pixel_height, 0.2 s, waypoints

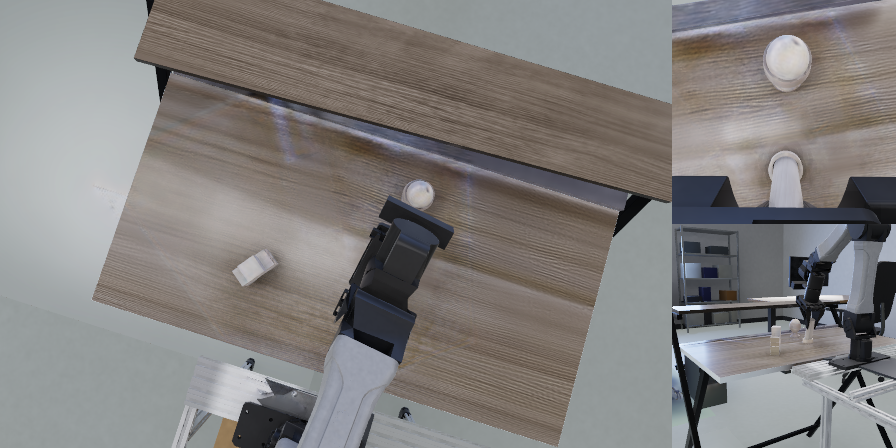R 66 778 -5, 18 91 37, 89 0 -45, 26. Camera 848, 0 100 9, 100 0 0

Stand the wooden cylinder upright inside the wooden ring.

R378276065492500504474
